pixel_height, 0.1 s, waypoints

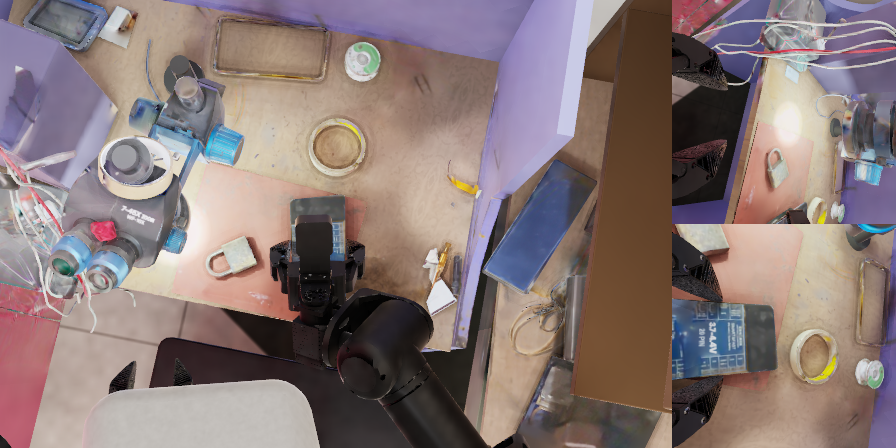R -28 1226 179, -1 82 57, 100 -1 2, 82. L -262 1188 -7, -5 57 82, 100 0 6, 57. Camera 1254, 0 99 17, 100 0 0

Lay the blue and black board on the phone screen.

R314244023501500500459 L156365066500500500501
